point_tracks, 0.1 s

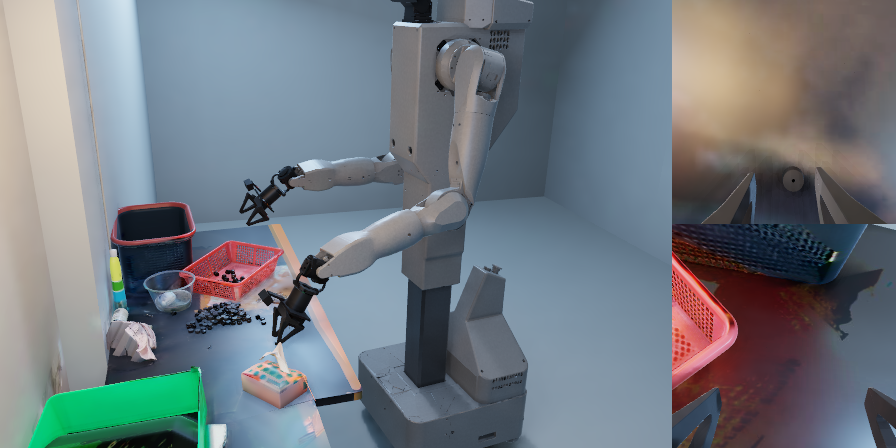R -323 -27 2245, -75 66 2, -38 -45 80, 89. L -154 301 1676, -49 87 10, -38 -32 87, 36. Base. Camera 884, 0 -94 -34
0: (271.1, 194.3, 2.243)
1: (250.4, 223.4, 2.201)
2: (242.2, 209.9, 2.289)
10: (300.0, 298.0, 1.663)
11: (275.5, 331.4, 1.700)
12: (281.7, 341.2, 1.651)
base: (0.000, 0.000, 0.000)

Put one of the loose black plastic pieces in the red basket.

10: (299.5, 300.4, 1.663)
11: (275.1, 333.9, 1.700)
12: (281.3, 343.7, 1.651)
